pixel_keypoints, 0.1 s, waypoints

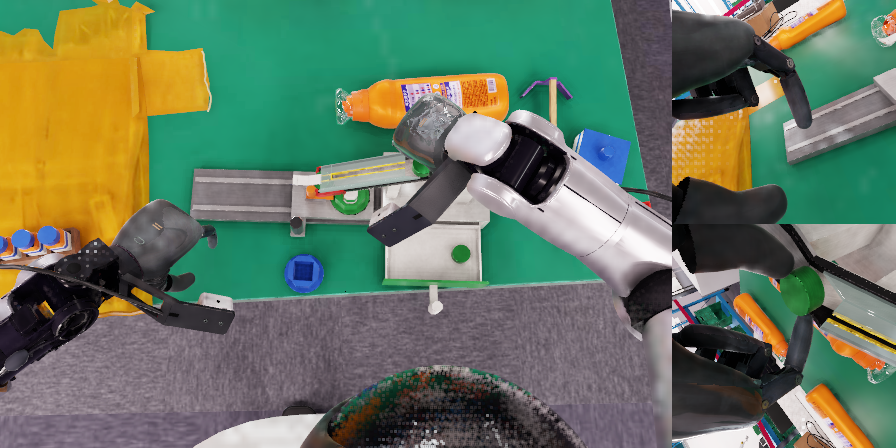R 124 -85 838, 19 12 98, -73 -65 22, 28, tips 26 125 113, 34 127 152, 23 95 76, -2 102 77, -25 106 74. L -197 51 866, 16 24 96, -51 85 -12, 45, tips 48 -119 121, 49 -137 149, 20 -97 66, 0 -104 68, -17 -108 66. Camera 985, 0 -24 -97

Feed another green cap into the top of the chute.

R583376493603429492571389495t500497507i500501500m500500500r500500500 L330527501353583500379521501t500499499i500501500r500500500
